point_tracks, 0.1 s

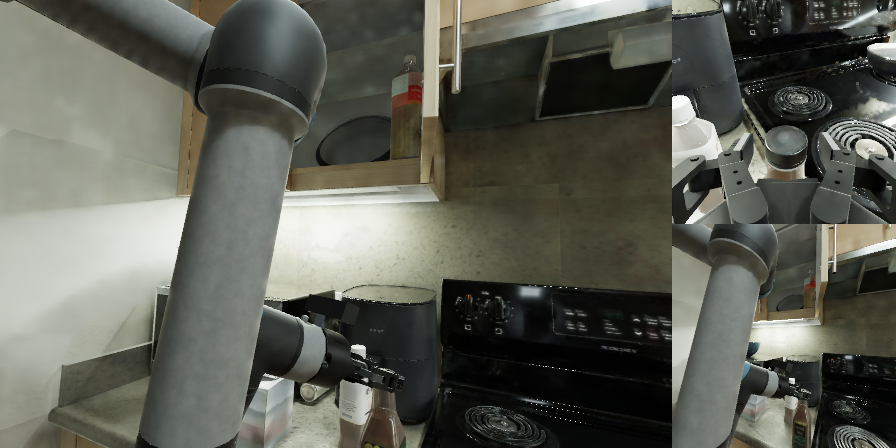R 72 245 528, 71 45 54, 62 -5 -78, 58. Camera 412, 3 -100 8
0: (326.7, 358.2, 0.463)
1: (363.9, 368.3, 0.558)
2: (399.1, 383.5, 0.497)

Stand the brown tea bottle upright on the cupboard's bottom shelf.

0: (329.3, 360.0, 0.466)
1: (366.0, 369.7, 0.561)
2: (401.2, 384.9, 0.500)
